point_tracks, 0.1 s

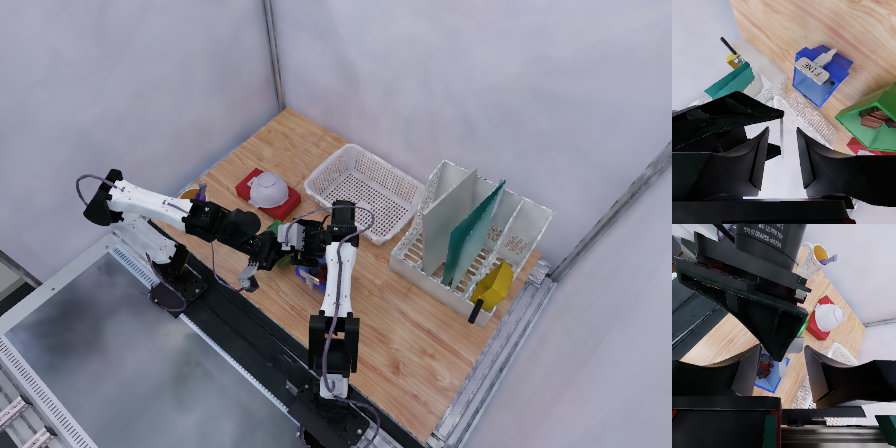R -105 55 1163, -82 4 58, 4 -99 14, 65. L -118 67 1171, 76 43 50, -58 7 81, 38. Camera 1235, 0 -55 -84
0: (333.3, 244.1, 1.094)
1: (295.8, 260.9, 1.158)
2: (297.5, 228.9, 1.169)
10: (253.9, 230.3, 1.111)
11: (286.8, 249.4, 1.195)
12: (297.5, 248.9, 1.147)

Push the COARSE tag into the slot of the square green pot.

0: (333.3, 243.8, 1.094)
1: (296.2, 252.9, 1.161)
2: (297.1, 236.5, 1.166)
10: (254.2, 230.3, 1.111)
11: (287.3, 249.5, 1.194)
12: (297.7, 249.0, 1.147)
